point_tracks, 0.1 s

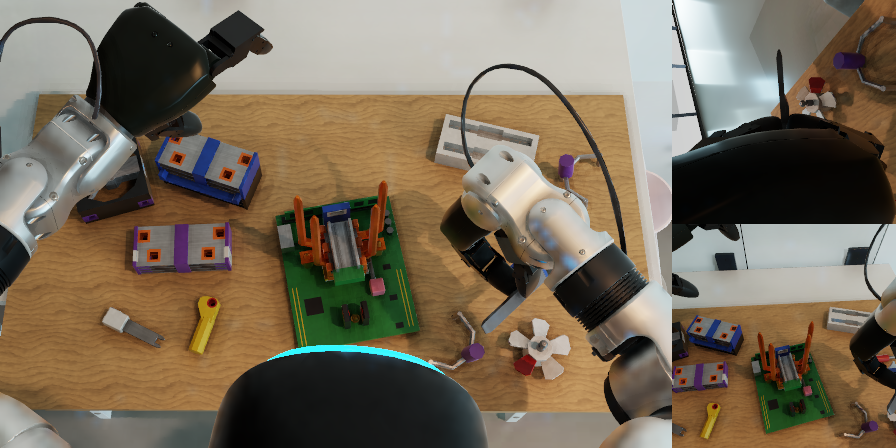R 175 58 785, 47 84 29, -47 -4 88, 3, tips -29 81 131, -26 90 124, -56 40 57. L -91 -117 736, 43 -3 90, 64 -69 -34, 79, tips 11 38 133, 9 130 136, 43 42 57. Camera 859, -1 -38 -92
0: (471.5, 175.4, 0.750)
1: (535.2, 288.4, 0.775)
2: (518.8, 285.7, 0.795)
3: (-0.029, 0.081, 0.131)
4: (-0.026, 0.090, 0.124)
5: (-0.056, 0.040, 0.057)
10: (140.5, 69.9, 0.628)
11: (265.5, 43.8, 0.719)
12: (195.9, 129.5, 0.752)
13: (0.011, 0.038, 0.133)
14: (0.009, 0.130, 0.136)
15: (0.043, 0.042, 0.057)

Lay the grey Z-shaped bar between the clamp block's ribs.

0: (456.9, 170.0, 0.753)
1: (527.3, 284.8, 0.763)
2: (512.2, 286.5, 0.780)
10: (140.4, 70.2, 0.628)
11: (266.8, 42.1, 0.718)
12: (194.6, 131.4, 0.753)
14: (0.009, 0.129, 0.136)
